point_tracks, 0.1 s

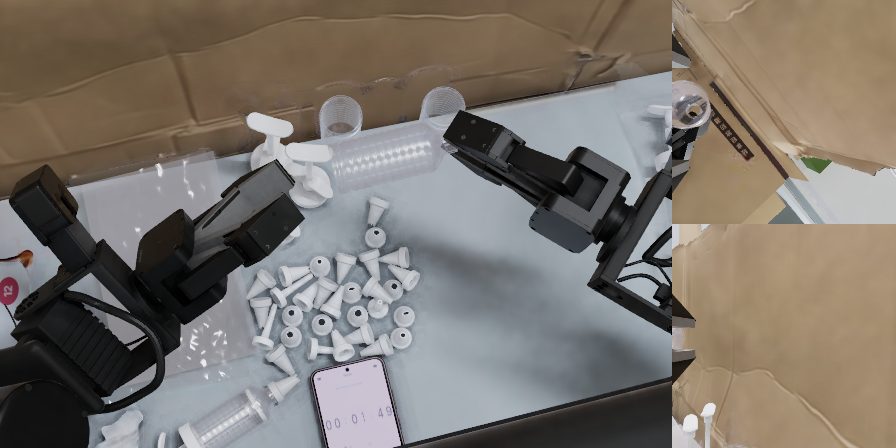R 103 -67 707, -84 -51 17, 6 21 98, 16. L -43 -23 701, 81 -57 -13, 14 41 -90, 63. Camera 921, 0 -23 -97
0: (603.4, 216.8, 0.687)
1: (468.9, 131.3, 0.689)
2: (465.4, 145.2, 0.724)
10: (160.1, 281.2, 0.716)
11: (286.1, 215.2, 0.664)
12: (276.7, 175.2, 0.738)

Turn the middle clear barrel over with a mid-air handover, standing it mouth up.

0: (602.3, 219.1, 0.688)
1: (469.9, 132.4, 0.689)
2: (464.5, 144.7, 0.718)
10: (161.4, 278.9, 0.717)
11: (286.9, 213.4, 0.663)
12: (278.7, 173.8, 0.738)
